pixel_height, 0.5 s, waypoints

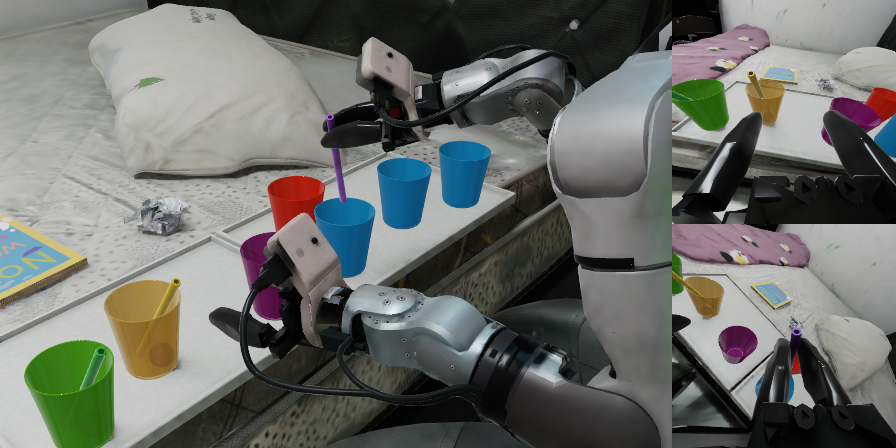R -4 299 761, -91 35 24, 7 -45 89, 7. L -85 398 589, -80 20 56, 56 -9 82, 67. Camera 513, 0 48 88, 100 0 0

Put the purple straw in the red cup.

R309097236491509527493 L301288080478532490510
